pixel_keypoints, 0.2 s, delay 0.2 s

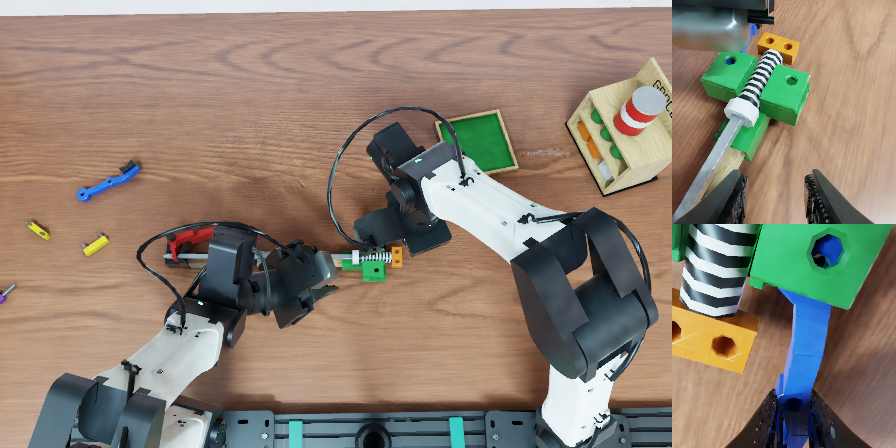R 125 13 910, 5 29 95, -36 -89 29, 14. L -15 85 860, 78 -9 62, 37 87 -33, 26. Camera 905, -4 -33 -94

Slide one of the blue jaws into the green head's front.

R583472483576514490572496484 L423602500497605499484561501
